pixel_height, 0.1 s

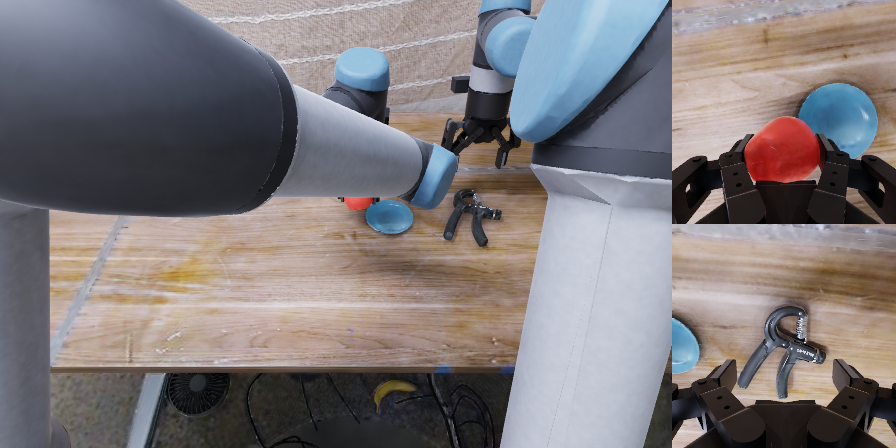R 272 525 648, 2 98 -21, 100 0 9, 85. L 37 555 598, 1 99 17, 99 1 -11, 53. Camera 632, -1 73 69, 100 1 0

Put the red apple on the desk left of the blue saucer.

R477166107500500500501 L348197071500500500461
